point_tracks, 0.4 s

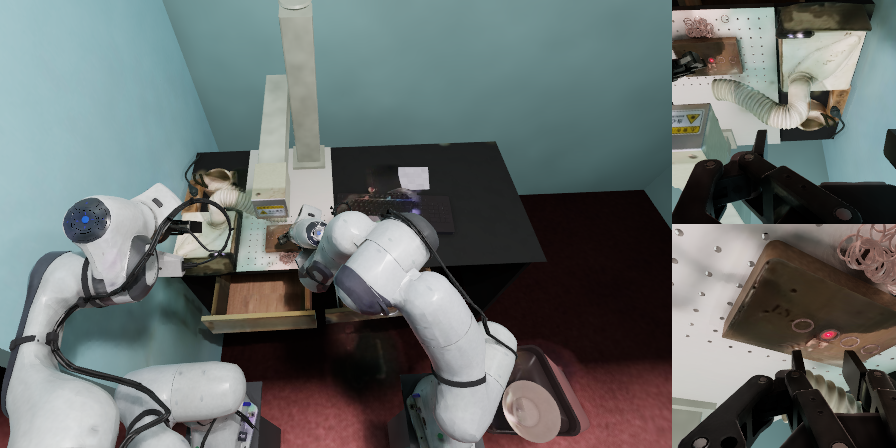R -158 32 1283, -32 2 95, -85 44 -30, 35. L -387 12 869, -5 5 100, -100 1 -5, 88. Camera 1150, 0 -56 -83
0: (299.4, 233.2, 1.169)
1: (298.7, 229.5, 1.291)
2: (285.1, 236.4, 1.275)
10: (153.9, 226.8, 0.749)
11: (153.8, 229.0, 0.866)
12: (199.4, 228.6, 0.871)

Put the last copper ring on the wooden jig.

0: (297.2, 249.8, 1.122)
1: (297.9, 245.1, 1.244)
2: (283.6, 252.0, 1.229)
